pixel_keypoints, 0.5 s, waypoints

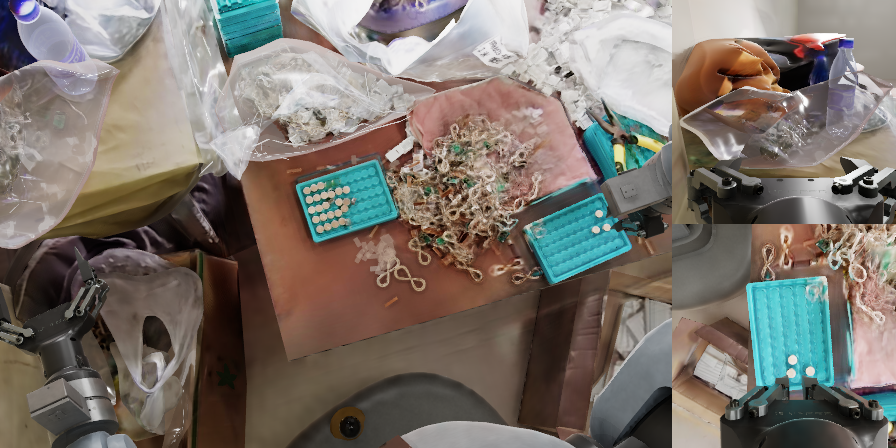R 397 -4 1098, 0 23 97, -31 -92 22, 14. L -384 51 980, -42 -77 48, 90 -41 12, 103. Camera 1117, 0 -24 -97

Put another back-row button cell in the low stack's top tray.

R738428448715481454708452454
